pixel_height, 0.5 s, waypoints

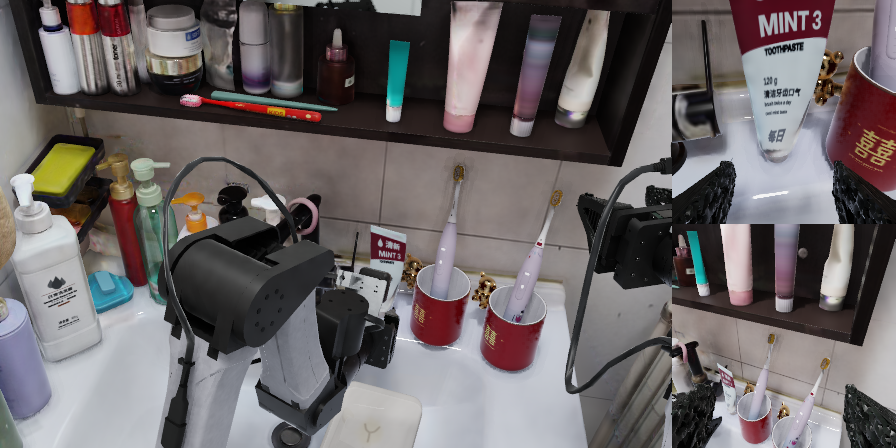R 285 334 506, -22 9 97, 97 -1 22, 72. L 74 648 676, 35 26 90, 93 -1 -36, 57. Camera 717, 2 59 81, 100 -3 0

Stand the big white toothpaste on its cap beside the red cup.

R621202382501501500499 L367326049494500505501
